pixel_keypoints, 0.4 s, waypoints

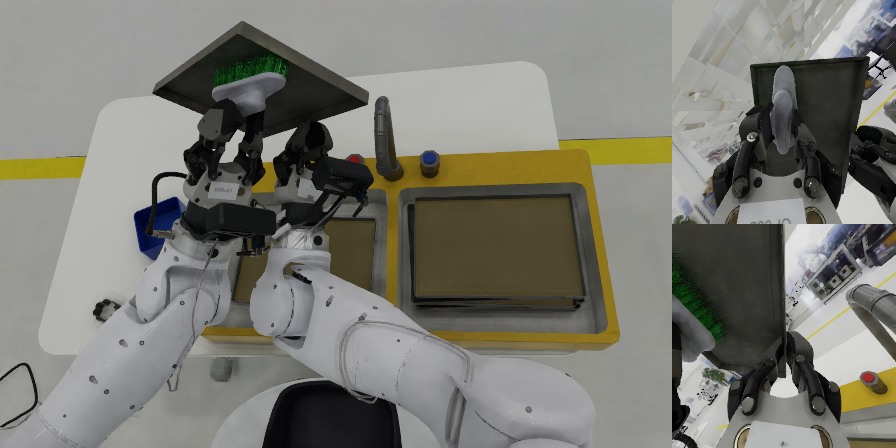R -38 -135 696, 6 -99 13, 79 13 61, 3. L -106 -126 585, 36 -89 -28, 77 12 63, 23. Camera 867, -17 -42 -89

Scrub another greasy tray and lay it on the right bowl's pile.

R467482500466351502478356498 L357484581392358573377353599
